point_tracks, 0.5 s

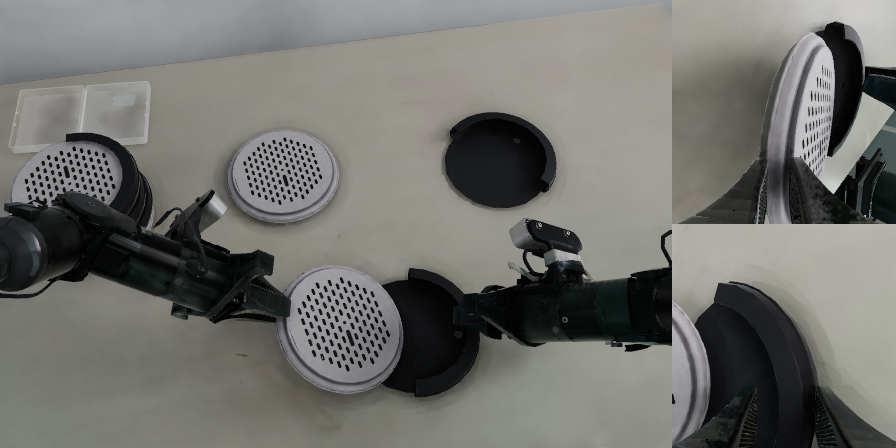R 159 105 721, -57 15 81, 82 21 53, 33. L -67 91 684, 76 37 54, 65 -36 -67, 14. Camera 709, 0 -51 -86
0: (565.8, 312.0, 0.623)
1: (458.9, 313.0, 0.706)
2: (491.3, 319.3, 0.735)
10: (175.1, 271.1, 0.619)
11: (283.2, 303.1, 0.672)
12: (264.9, 311.6, 0.695)

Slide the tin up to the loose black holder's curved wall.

0: (564.9, 312.7, 0.624)
1: (458.8, 313.5, 0.708)
2: (492.1, 319.8, 0.736)
10: (211.8, 280.8, 0.647)
11: (316.7, 306.2, 0.698)
12: (291.5, 317.6, 0.729)
